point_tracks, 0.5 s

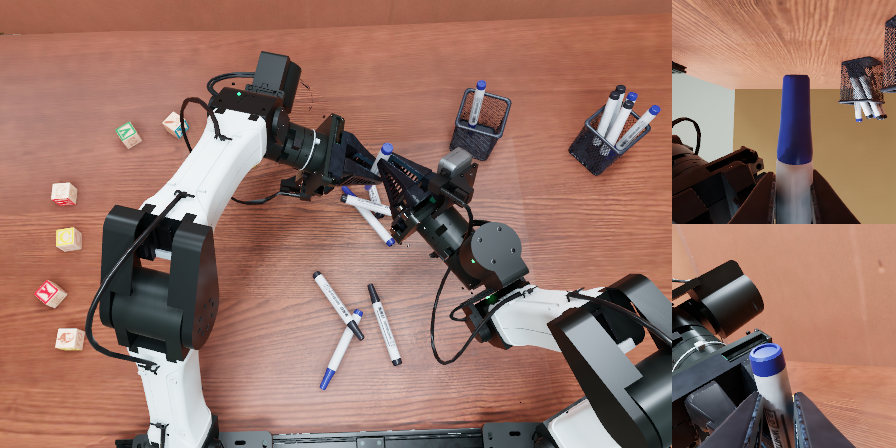R 71 -77 753, -63 -75 19, 73 -49 48, 15. L 54 -73 798, 90 26 36, 13 -93 35, 14. Camera 896, -3 -35 -94
0: (448.9, 234.5, 0.731)
1: (380.3, 172.5, 0.745)
2: (397.9, 161.2, 0.762)
10: (296.6, 146.5, 0.756)
11: (375.5, 162.1, 0.804)
12: (373.0, 183.6, 0.792)

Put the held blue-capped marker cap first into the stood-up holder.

0: (448.8, 234.6, 0.732)
1: (381.7, 171.8, 0.747)
2: (396.7, 162.2, 0.762)
10: (297.4, 144.4, 0.750)
11: (379.4, 151.5, 0.799)
12: (374.3, 190.2, 0.778)
